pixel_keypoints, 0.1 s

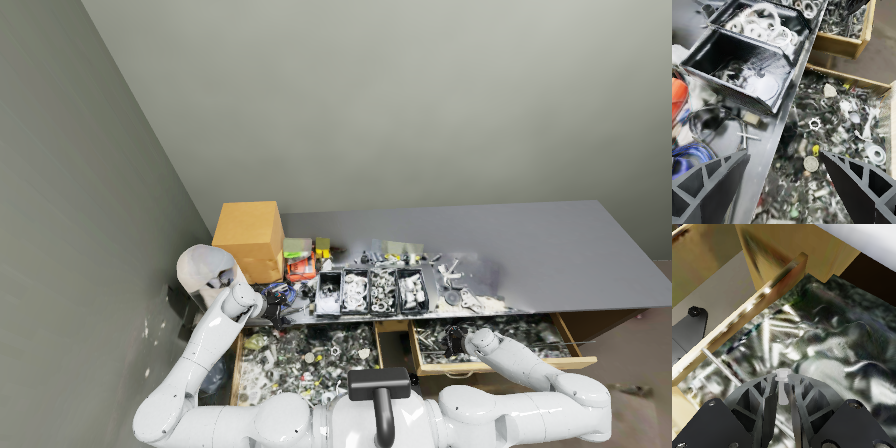R 447 497 1213, -32 29 90, 73 -53 43, 10. L -165 331 1071, 55 38 74, 35 70 -62, 59. Camera 1334, -2 -65 -76

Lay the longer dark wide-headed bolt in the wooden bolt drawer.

R627679520607677521609673516 L432625500458646503453621497
